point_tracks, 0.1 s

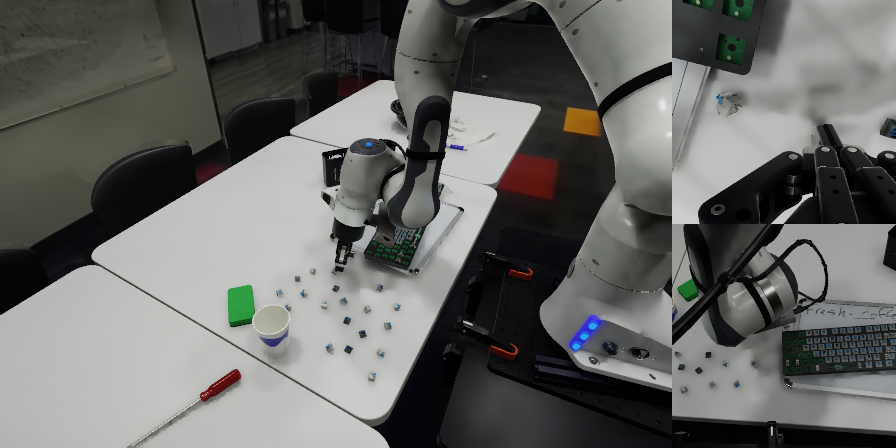R 10 108 956, -15 77 62, -17 60 -78, 2. Camera 689, -2 -80 -60
0: (347.9, 230.7, 0.881)
1: (340.6, 263.7, 0.964)
2: (339.2, 269.8, 0.947)

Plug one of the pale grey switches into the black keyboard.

0: (348.1, 217.7, 0.858)
1: (340.7, 253.0, 0.941)
2: (339.4, 258.4, 0.925)
